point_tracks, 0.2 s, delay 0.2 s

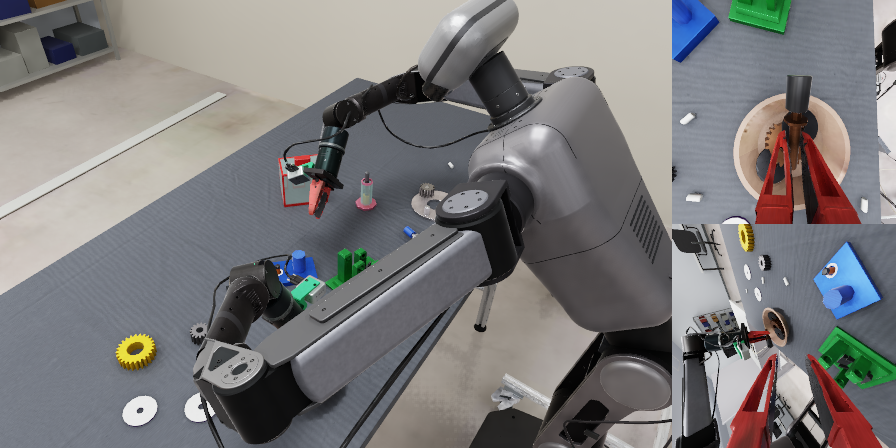R -42 -32 1193, -25 95 -18, 39 26 88, 31. L -61 215 1032, 30 52 80, 78 34 -52, 11. Camera 906, 0 -78 -63
0: (330.6, 159.7, 1.214)
1: (312.4, 206.5, 1.170)
2: (322.1, 213.1, 1.216)
10: (280.5, 310.9, 0.936)
11: (310.5, 339.1, 1.024)
12: (298.4, 331.9, 1.040)

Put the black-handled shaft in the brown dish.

0: (330.6, 159.7, 1.214)
1: (312.2, 206.4, 1.170)
2: (322.2, 213.1, 1.216)
10: (282.5, 315.3, 0.932)
11: (306.8, 346.9, 1.019)
12: (300.0, 340.9, 1.030)
